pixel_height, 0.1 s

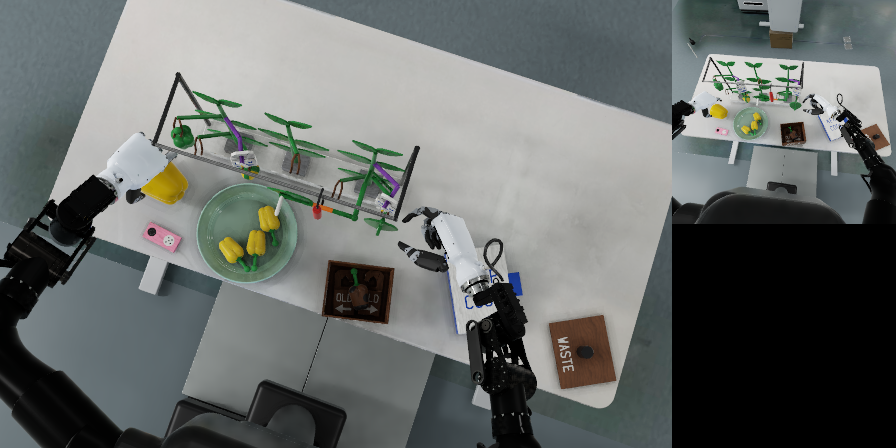R 124 1422 173, -95 23 22, 23 0 97, 36, tips -27 114 187, -32 173 207, -38 125 157, -59 130 148, -79 136 140. L -346 1469 289, 7 100 -5, 60 0 80, 87, tips 8 91 194, 5 209 194, 23 127 151, 45 133 146, 66 138 140. Camera 1560, 0 99 13, 100 0 0

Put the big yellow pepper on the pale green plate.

R404233137500500500505t500501500i500500500 L158178074500503500506t500500500i500500500
